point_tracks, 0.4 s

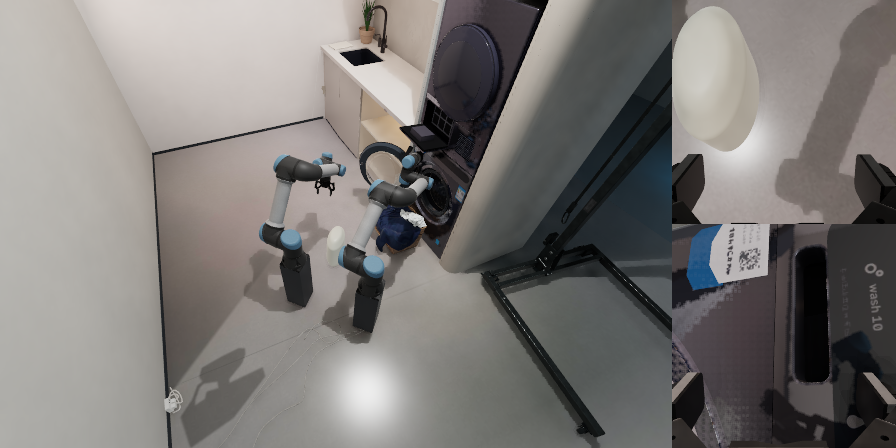R 619 -495 2220, 57 -36 74, 32 -74 -60, 85. L -87 -217 2311, -9 91 41, -98 -16 14, 85. Camera 2073, 0 -67 -74
0: (417.5, 157.1, 2.131)
1: (420.4, 160.0, 2.252)
2: (427.6, 147.1, 2.189)
10: (325.4, 178.5, 2.262)
11: (317.2, 193.2, 2.319)
12: (331.2, 195.4, 2.304)

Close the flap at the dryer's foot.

0: (416.7, 154.1, 2.108)
1: (419.7, 157.1, 2.228)
2: (426.9, 143.9, 2.165)
10: (325.4, 178.5, 2.261)
11: (317.2, 193.2, 2.319)
12: (331.2, 195.4, 2.304)
